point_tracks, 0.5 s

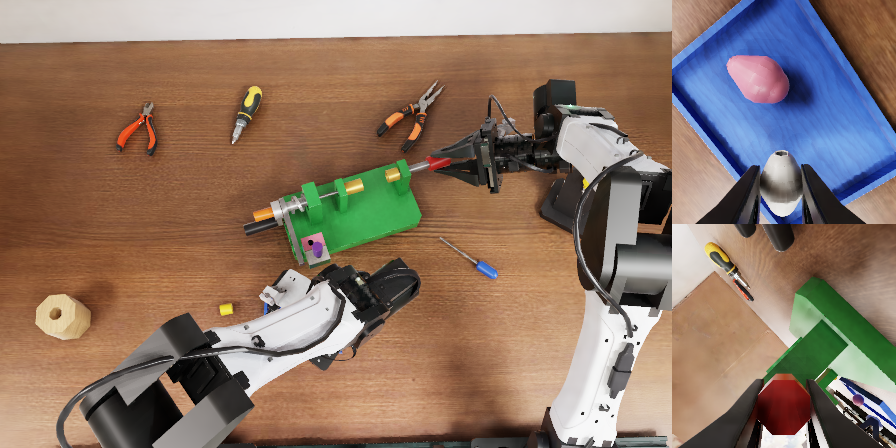R 169 -101 896, -91 5 42, 24 88 41, 22. L -30 161 846, -24 23 94, 58 -74 33, 21. Camera 883, -1 -36 -93
0: (518.9, 153.3, 0.845)
1: (438.8, 148.8, 0.887)
2: (443.1, 173.1, 0.904)
10: (335.0, 325.2, 0.733)
11: (324.0, 319.5, 0.853)
12: (307.8, 341.2, 0.839)

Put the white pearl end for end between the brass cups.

0: (530.8, 152.6, 0.850)
1: (452.6, 150.7, 0.903)
2: (455.5, 166.8, 0.914)
10: (343.6, 306.0, 0.683)
11: (335.6, 297.1, 0.803)
12: (318.9, 306.2, 0.797)
